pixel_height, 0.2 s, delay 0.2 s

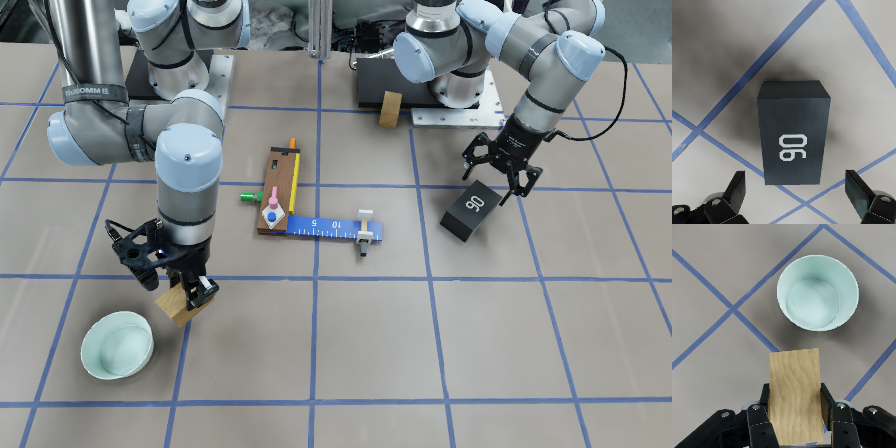R -228 683 255, -22 95 -24, -72 1 70, 45. L 340 702 500, -24 94 -25, 73 0 -68, 88. Camera 803, 4 86 51, 100 -5 0

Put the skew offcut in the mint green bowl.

R102334110501530500460 L482192100500500500500
